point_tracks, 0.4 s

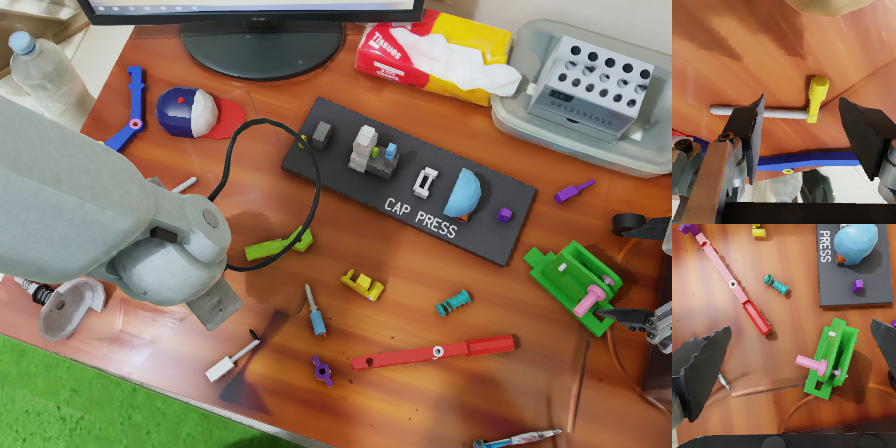R 268 47 609, -45 8 89, 43 -85 30, 83. L -224 14 825, -28 -3 96, -78 60 -21, 47. Camera 842, 0 -31 -95
0: (741.9, 271.6, 0.502)
1: (598.0, 321.1, 0.594)
2: (630.4, 227.7, 0.624)
10: (166.6, 240.3, 0.710)
11: (142.9, 250.3, 0.818)
12: (185.5, 219.5, 0.832)

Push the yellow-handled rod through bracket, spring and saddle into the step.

0: (741.9, 271.8, 0.502)
1: (597.9, 321.6, 0.594)
2: (630.5, 227.5, 0.625)
10: (158.3, 252.3, 0.711)
11: (132.1, 255.9, 0.818)
12: (176.2, 226.1, 0.832)
